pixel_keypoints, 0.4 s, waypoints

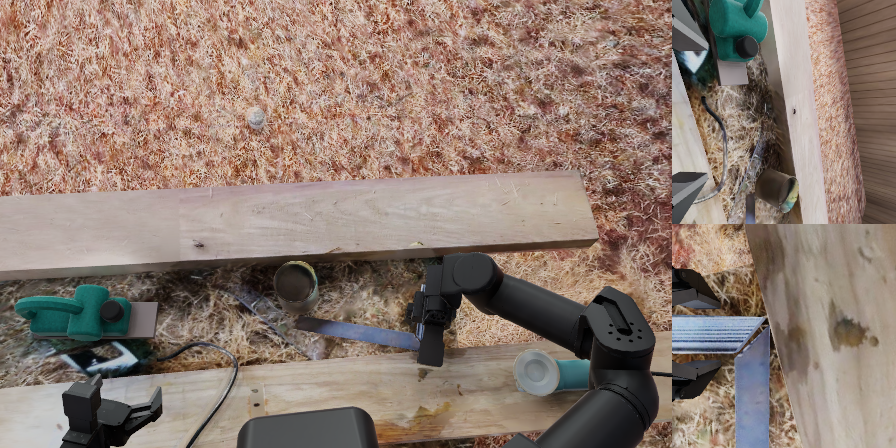R 198 214 1269, 2 42 91, -98 -15 9, 53. L -366 282 1051, 18 -50 85, 98 17 -11, 107. Camera 1264, -2 -42 -91

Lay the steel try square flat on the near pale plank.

R597623503594648505585646501
